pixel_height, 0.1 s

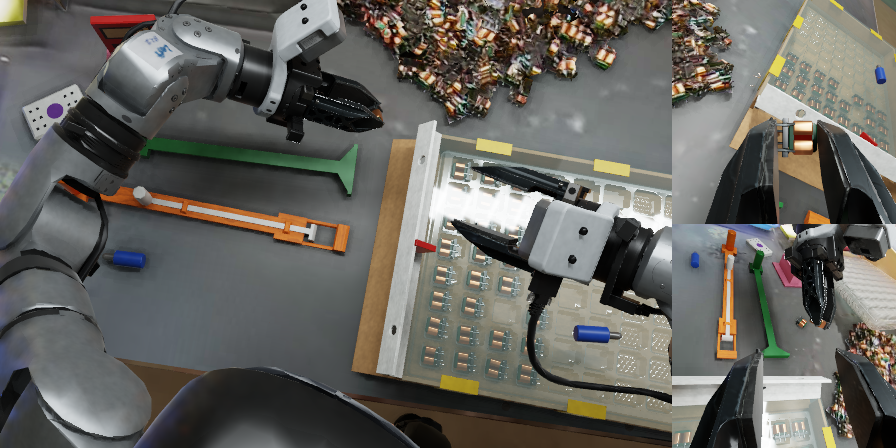R 112 545 148, -83 35 44, 31 -37 87, 40. L 31 606 249, 90 41 -12, 9 -46 -88, 21. Camera 724, 0 97 23, 100 0 0

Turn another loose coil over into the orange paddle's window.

R473199188509497508499 L372115134493498490494
